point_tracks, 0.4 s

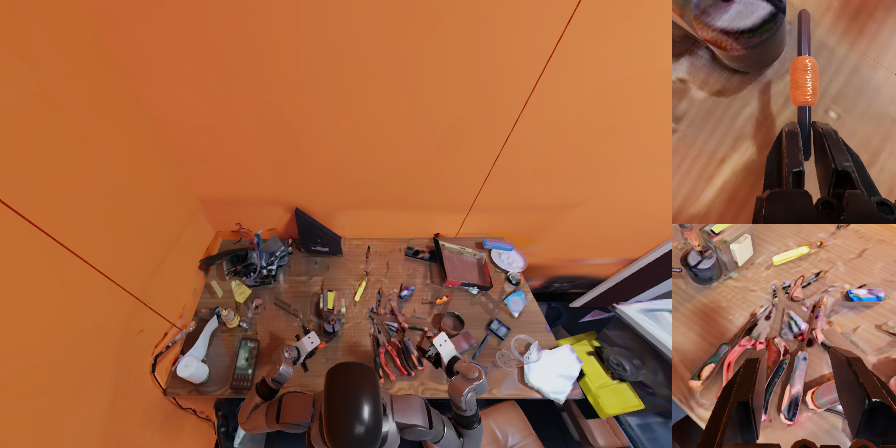R 275 373 823, -43 -11 90, 81 -48 33, 39. L -81 456 948, 50 30 82, 51 66 -55, 9. Camera 1072, -3 -65 -76
0: (456.0, 365.6, 0.716)
1: (417.2, 349.0, 0.814)
2: (430.4, 337.1, 0.833)
10: (292.4, 354.2, 0.850)
11: (315.3, 354.2, 0.940)
12: (311.6, 346.9, 0.956)

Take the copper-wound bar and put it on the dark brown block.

0: (429.7, 342.5, 0.740)
1: (393.6, 340.3, 0.826)
2: (399.9, 322.4, 0.848)
10: (300.3, 336.6, 0.806)
11: (323.6, 338.5, 0.895)
12: (322.5, 332.3, 0.905)
